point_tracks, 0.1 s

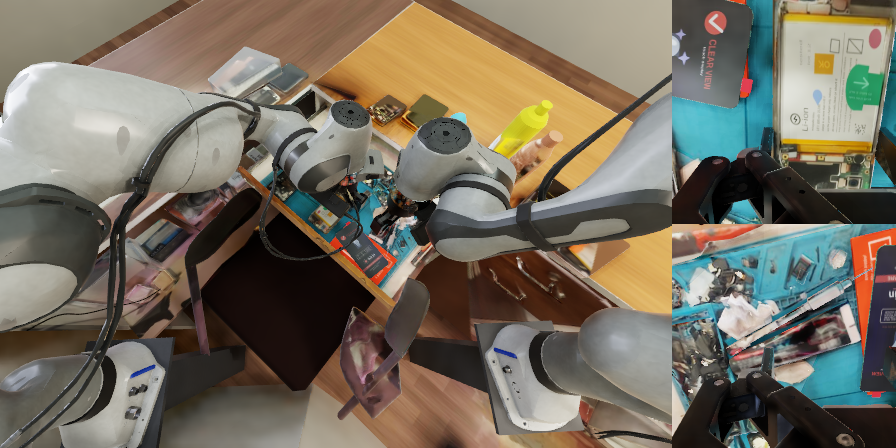R 143 -7 705, -3 35 94, -80 55 -24, 80. L 15 -67 784, -3 35 93, -76 -61 20, 71. Camera 734, 3 -35 -93
0: (404.0, 201.3, 0.592)
1: (406.1, 210.9, 0.716)
2: (376.9, 232.2, 0.693)
10: (343.6, 179.5, 0.672)
11: (329.0, 191.3, 0.793)
12: (353.5, 210.3, 0.774)

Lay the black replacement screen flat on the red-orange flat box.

0: (408.4, 200.3, 0.589)
1: (409.5, 210.3, 0.713)
2: (380.5, 231.7, 0.689)
10: (344.3, 181.7, 0.678)
11: (334.9, 197.2, 0.795)
12: (348.5, 207.7, 0.785)
